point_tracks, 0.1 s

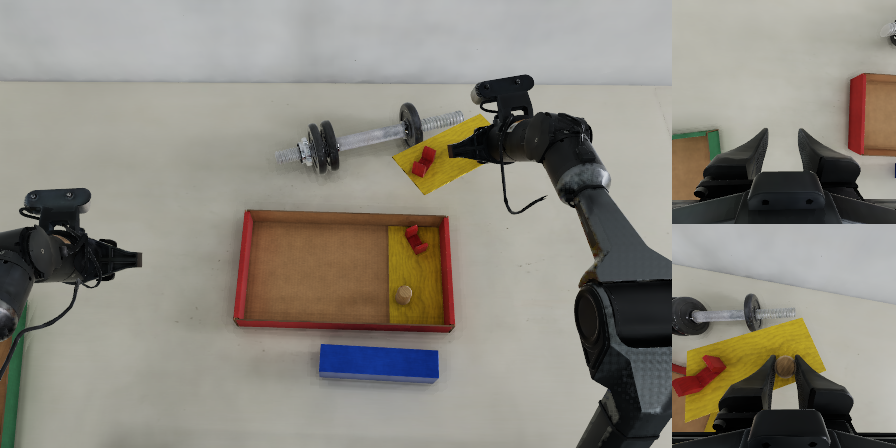R 238 -130 908, -15 -11 98, 98 -18 12, 24. L -342 52 816, 0 7 100, 100 1 0, 39. Camera 909, 1 -42 -91
0: (518.8, 140.2, 0.790)
1: (471.2, 145.4, 0.905)
2: (497.1, 140.9, 0.911)
10: (58.9, 258.6, 0.696)
11: (120.0, 259.9, 0.816)
12: (78.8, 259.6, 0.816)

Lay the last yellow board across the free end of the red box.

0: (497.2, 146.7, 0.778)
1: (452.7, 153.3, 0.892)
2: (463.9, 150.0, 0.896)
10: (58.9, 258.6, 0.696)
11: (120.0, 259.9, 0.816)
12: (78.8, 259.7, 0.816)
